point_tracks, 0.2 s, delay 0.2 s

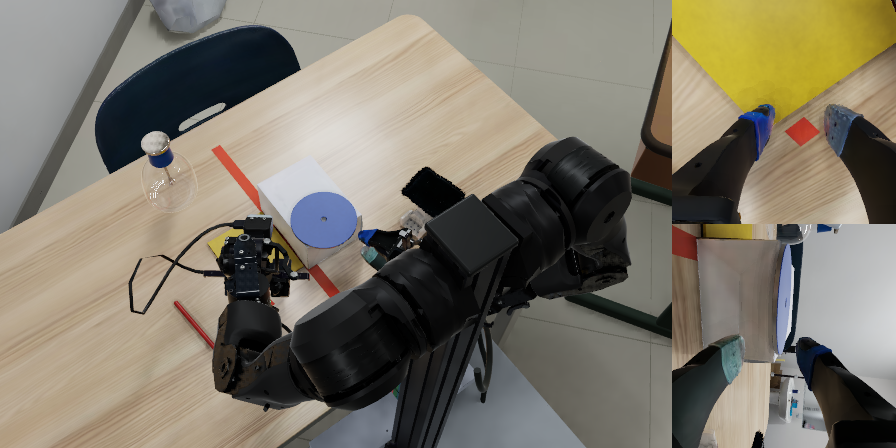R 45 32 1227, -83 -39 40, -12 -58 -81, 35. L -122 105 1258, 3 29 96, 100 2 -4, 35. Camera 1150, 0 -52 -86
0: (427.3, 273.5, 1.179)
1: (364.7, 252.6, 1.249)
2: (361.5, 233.8, 1.205)
10: (253.5, 269.8, 1.143)
11: (279.5, 286.6, 1.256)
12: (247.2, 285.8, 1.259)

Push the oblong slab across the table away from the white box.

0: (427.3, 273.5, 1.179)
1: (364.6, 252.5, 1.249)
2: (361.5, 233.8, 1.205)
10: (246.9, 262.1, 1.130)
11: (276.2, 266.1, 1.249)
12: (235.4, 277.1, 1.246)
